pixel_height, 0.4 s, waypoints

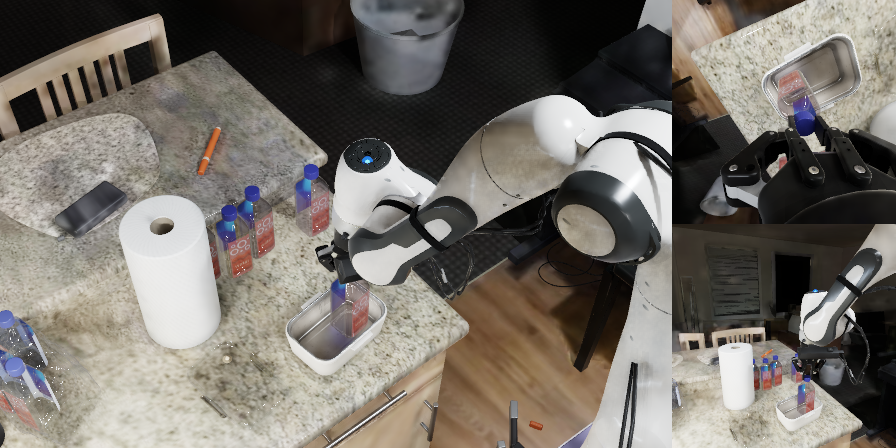R 27 1181 941, -5 98 17, -95 0 -30, 29. Camera 1365, 0 75 66, 100 0 0

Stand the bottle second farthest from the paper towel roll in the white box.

R353270182499499500523
